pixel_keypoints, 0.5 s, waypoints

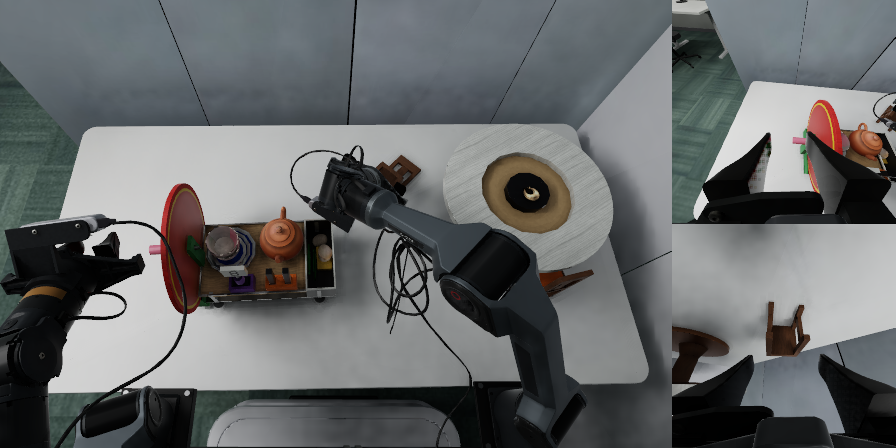R 81 -86 848, 34 -16 93, -83 -52 21, 85. L -338 28 589, -13 -48 87, 99 -15 7, 45. Camera 837, 1 -41 -91

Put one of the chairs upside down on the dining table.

R523444506564457503517417506 L225611500286523498234534496
